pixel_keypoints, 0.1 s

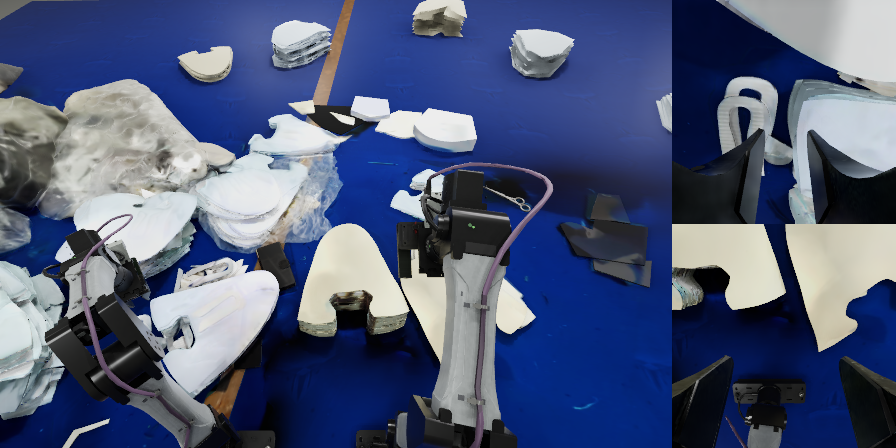R 184 94 637, 2 20 98, 100 -1 -2, 87. L -519 196 840, -22 35 91, 85 -40 36, 34. Camera 873, -1 -62 -78

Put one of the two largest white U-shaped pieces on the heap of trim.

R611564500 L262637460297632468271649467
